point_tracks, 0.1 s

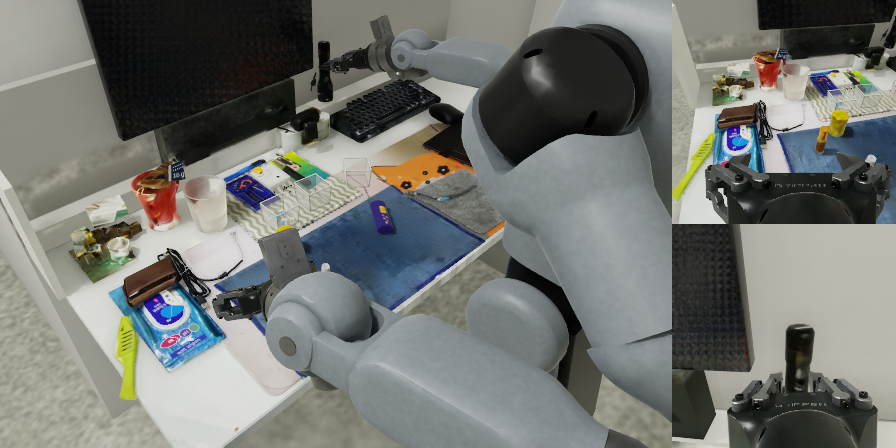R -29 -431 1415, -69 -12 71, 66 -50 56, 30. L -118 85 769, -37 -4 93, 88 -32 34, 102. Camera 750, 0 -76 -65
0: (357.4, 60.0, 1.329)
1: (319.1, 67.8, 1.401)
2: (331.6, 61.8, 1.429)
10: (277.2, 294.9, 0.657)
11: (293.5, 267.1, 0.789)
12: (215.8, 296.9, 0.748)

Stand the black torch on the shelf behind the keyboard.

0: (357.3, 62.7, 1.334)
1: (320.5, 69.9, 1.408)
2: (330.3, 65.1, 1.430)
